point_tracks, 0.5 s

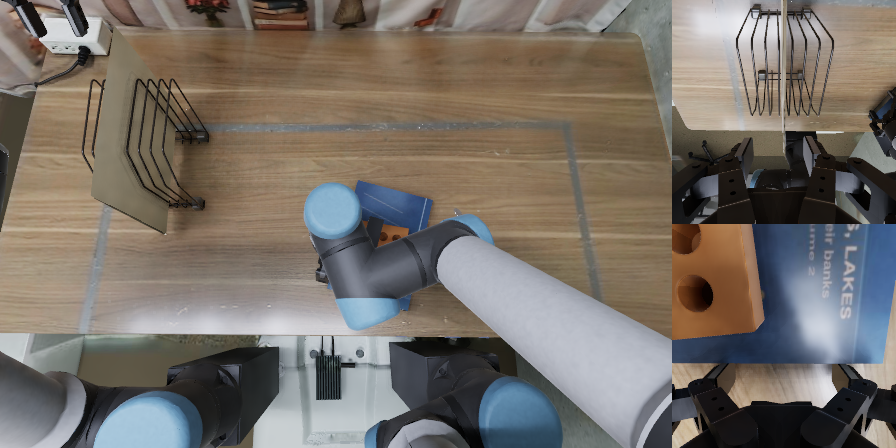R -7 54 754, -1 25 97, -27 93 -25, 85. L -365 -263 473, 1 70 71, 100 -3 2, 45. Camera 756, 0 -26 -97
0: (332.5, 237.3, 0.638)
1: (339.4, 226.4, 0.767)
2: (325.5, 274.4, 0.741)
10: (-8.0, -102.0, 0.387)
11: (80.6, 21.1, 0.473)
12: (29.7, 22.3, 0.472)

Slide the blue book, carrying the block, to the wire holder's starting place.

0: (333.2, 237.5, 0.636)
1: (340.1, 226.2, 0.765)
2: (326.2, 274.4, 0.739)
10: (-8.0, -101.8, 0.388)
11: (80.4, 21.2, 0.474)
12: (29.8, 22.4, 0.473)
